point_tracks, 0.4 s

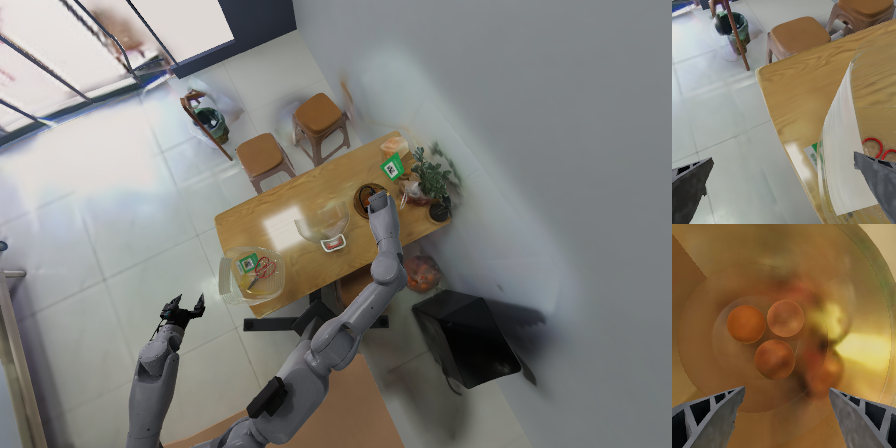R 206 -99 1330, 10 -8 99, 88 -45 -13, 46. L -561 283 1033, -7 -54 84, 100 -6 4, 81. Camera 1402, 0 -17 -98
0: (378.4, 204.5, 1.211)
1: (371.1, 207.3, 1.334)
2: (383.0, 201.1, 1.325)
10: (178.7, 323.1, 0.932)
11: (205.2, 295.8, 1.035)
12: (178.7, 297.7, 1.030)

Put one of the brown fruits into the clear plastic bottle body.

0: (377.2, 204.8, 1.233)
1: (369.7, 206.9, 1.356)
2: (381.9, 202.0, 1.349)
10: (178.7, 323.1, 0.932)
11: (205.3, 295.8, 1.035)
12: (178.5, 297.7, 1.030)
